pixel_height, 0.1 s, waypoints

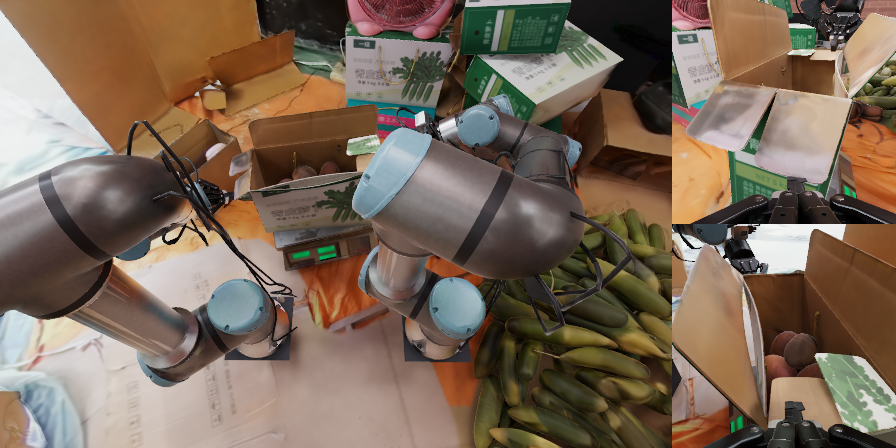R 103 754 591, -81 59 3, 4 0 100, 0. L -303 818 531, 81 44 38, 43 -1 -90, 0. Camera 1128, -2 88 47, 100 2 0

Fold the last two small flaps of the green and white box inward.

R381162374500500500501 L225192332502501501499
